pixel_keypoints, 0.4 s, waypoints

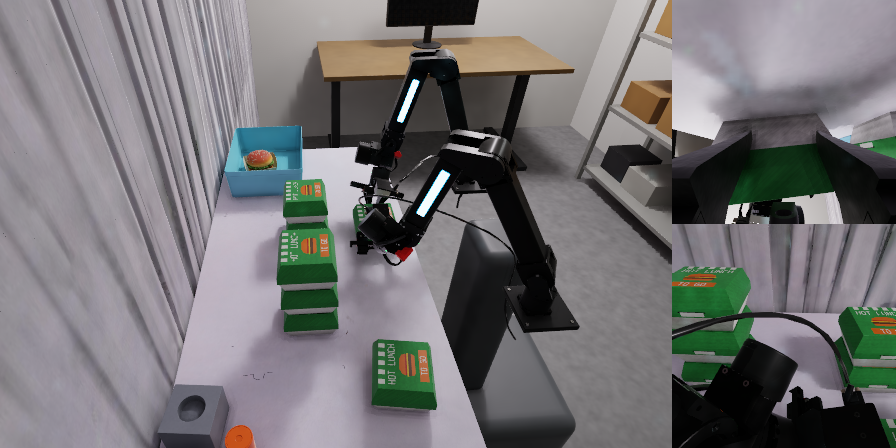R 109 -32 1280, -23 97 3, 97 22 14, 10. L 111 57 1163, -15 7 99, -99 -2 -15, 59. Camera 794, 0 -78 -62

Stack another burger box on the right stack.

R543414477531470461539473460 L549503484523502486554504486
